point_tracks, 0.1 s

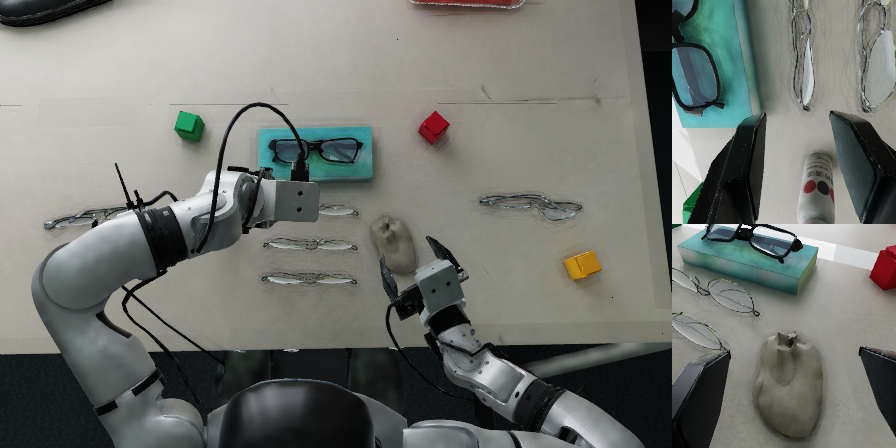R 102 43 798, -40 -75 53, 90 -44 7, 71. L -88 -31 790, 22 -1 98, -6 100 2, 36. Camera 861, 1 -18 -98
0: (450.8, 325.5, 0.735)
1: (379.0, 268.7, 0.795)
2: (436.0, 240.5, 0.802)
10: (240.6, 199.6, 0.673)
11: (272.4, 222.0, 0.791)
12: (274.4, 182.5, 0.789)

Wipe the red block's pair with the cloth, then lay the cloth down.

0: (452.6, 326.1, 0.716)
1: (378.6, 266.7, 0.773)
2: (437.4, 238.5, 0.781)
10: (240.6, 199.5, 0.673)
11: (272.3, 221.9, 0.791)
12: (274.4, 182.5, 0.789)
